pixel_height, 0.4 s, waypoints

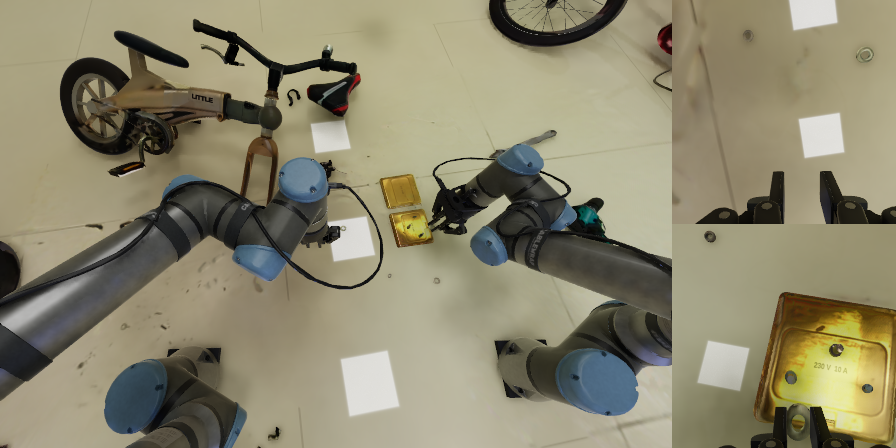R 310 760 295, -32 94 -12, -35 0 94, 18. L -49 667 210, 0 100 0, 100 0 2, 26. Camera 817, 1 93 37, 100 -1 0

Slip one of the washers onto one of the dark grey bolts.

R431228053500500500490 L314243150500500500499
